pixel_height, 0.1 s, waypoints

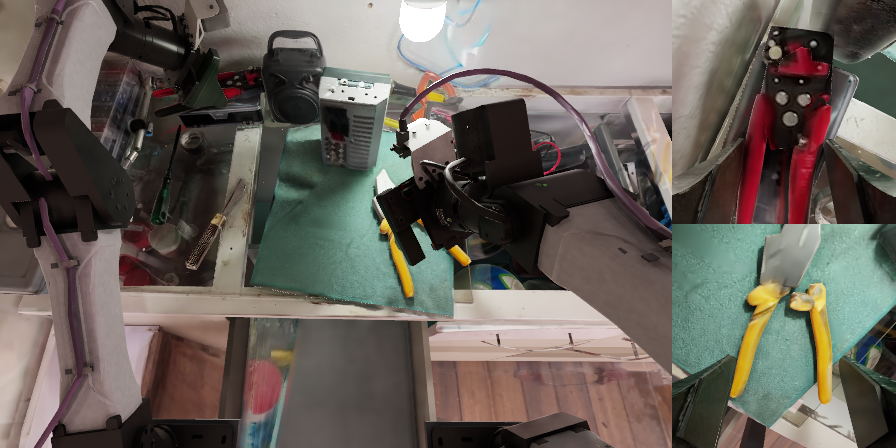R 126 497 220, -29 84 45, 84 0 54, 86. L -216 500 496, 64 70 32, 42 4 -91, 64. Camera 568, 0 91 41, 100 0 0

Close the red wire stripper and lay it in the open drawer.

R423226071500499500501 L208082092500500501460
